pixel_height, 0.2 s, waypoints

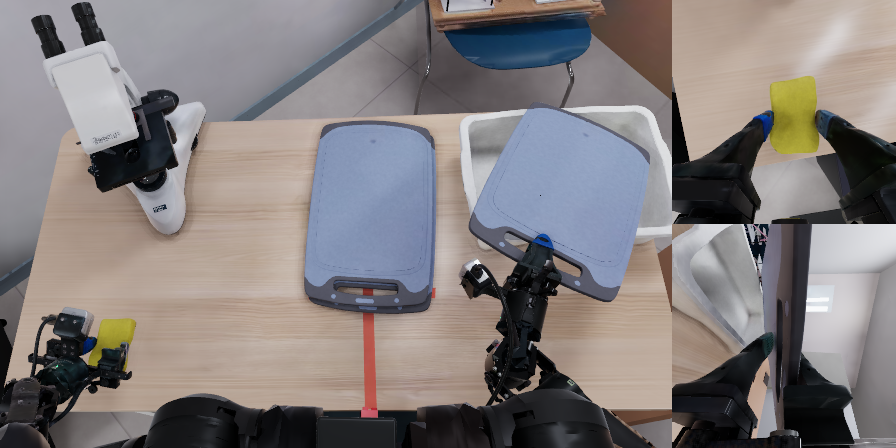R 262 779 308, 37 10 92, 5 -100 8, 10. L -435 907 187, 11 81 58, 99 -1 -17, 51. Camera 994, -5 91 40, 100 6 0

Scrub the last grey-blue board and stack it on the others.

R524240239507479499490 L109345087500500500459
